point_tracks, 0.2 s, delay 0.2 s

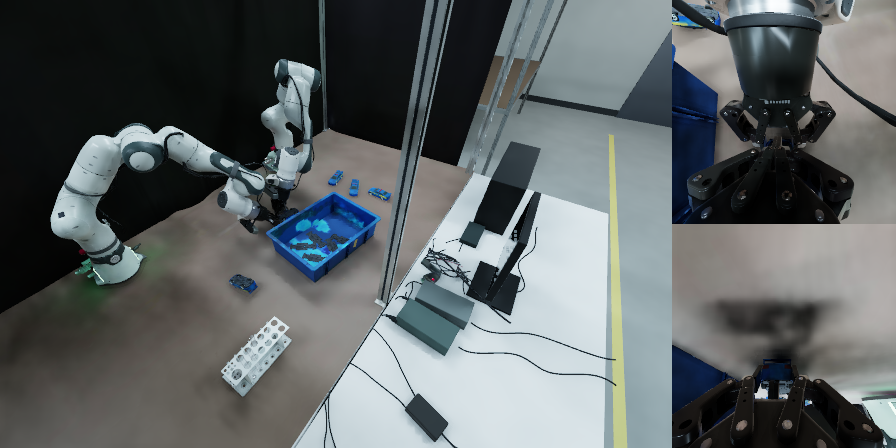R -292 -20 1513, 53 24 81, -65 -51 57, 49. L -299 -35 1490, -28 85 44, -65 -51 57, 0. Camera 1020, 0 -75 -67
0: (261.7, 214.0, 1.416)
1: (282.6, 223.6, 1.494)
2: (275.4, 216.9, 1.533)
10: (281.5, 195.8, 1.437)
11: (275.7, 216.1, 1.495)
12: (277.8, 218.1, 1.484)

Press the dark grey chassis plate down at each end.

0: (261.6, 214.1, 1.416)
1: (280.4, 221.8, 1.505)
2: (277.3, 219.0, 1.522)
10: (281.6, 196.2, 1.439)
11: (275.7, 216.4, 1.498)
12: (277.8, 218.3, 1.486)
